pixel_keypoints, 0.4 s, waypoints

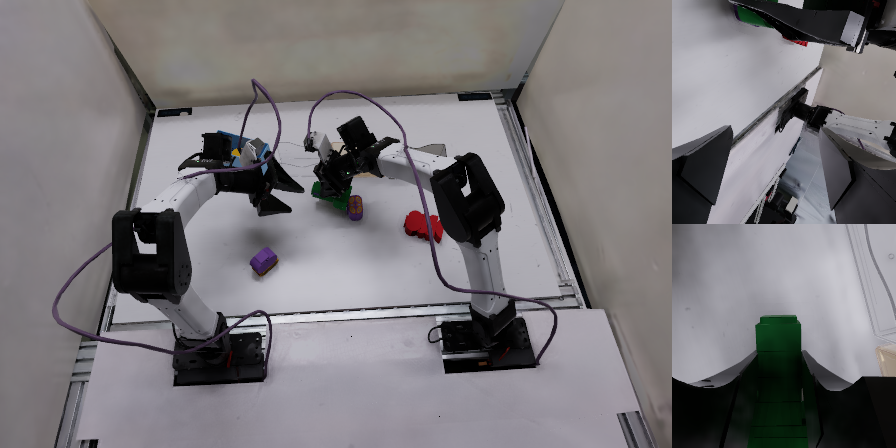R -29 -94 1039, -72 22 66, 28 -78 57, 32. L -105 -62 919, 84 4 55, 47 -57 -67, 72. Camera 936, -2 -48 -88

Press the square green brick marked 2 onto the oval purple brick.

R533438468489469438490453433 L410462514466449515449487515
